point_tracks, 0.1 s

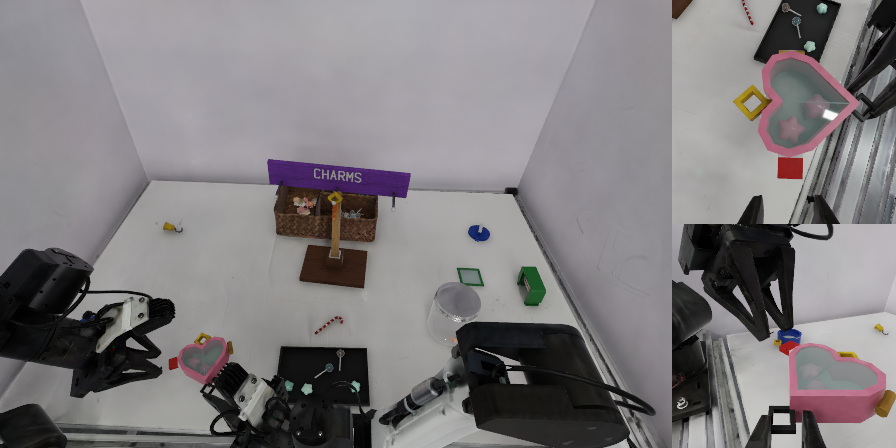R -173 244 547, -90 -27 34, 44 -62 65, 16. L -270 200 555, 56 45 69, 36 62 -70, 28. Camera 691, 2 -74 -67
0: (286.7, 432.4, 0.506)
1: (207.1, 405.5, 0.535)
2: (223.2, 382.7, 0.559)
10: (63.7, 342.0, 0.472)
11: (151.4, 376.1, 0.538)
12: (150.6, 347.2, 0.572)

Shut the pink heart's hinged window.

0: (286.7, 432.4, 0.506)
1: (210.0, 401.4, 0.539)
2: (220.5, 386.5, 0.555)
10: (62.2, 340.6, 0.468)
11: (150.4, 375.3, 0.535)
12: (150.3, 346.2, 0.568)
